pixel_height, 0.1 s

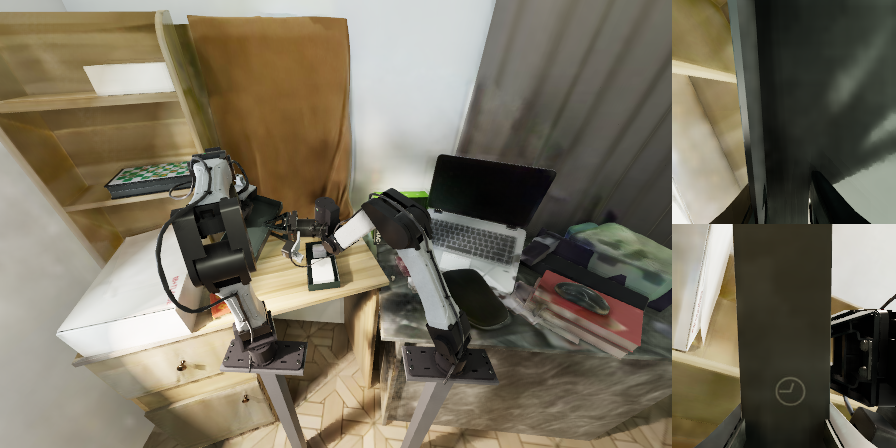R -219 437 613, -99 -9 -7, 11 -91 -39, 31. L -308 421 618, -13 91 40, 95 23 -20, 23. Camera 652, -2 57 82, 100 3 0

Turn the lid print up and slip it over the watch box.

R270228215500499500491 L234218261499499500501
